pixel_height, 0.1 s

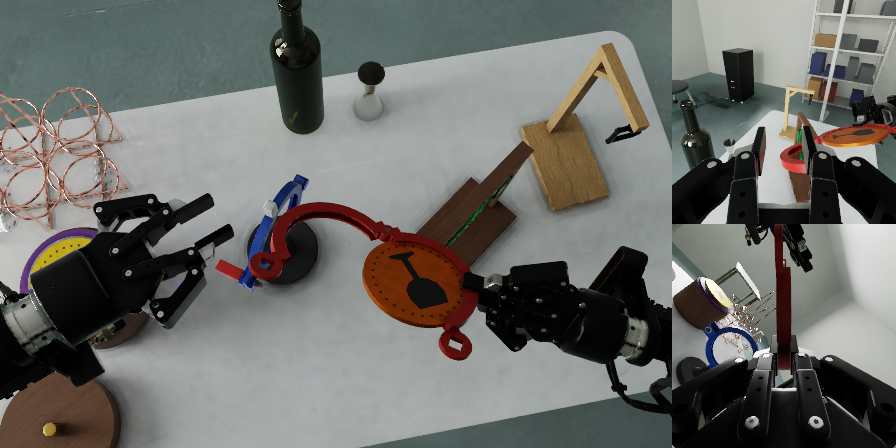R 149 720 150, -95 -11 29, 24 -84 48, 13. L -118 604 191, 83 9 55, 56 -6 -83, 36. Camera 1011, 0 96 30, 100 0 0

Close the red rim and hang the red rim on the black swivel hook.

R473286293500500500487 L212217396514501511501
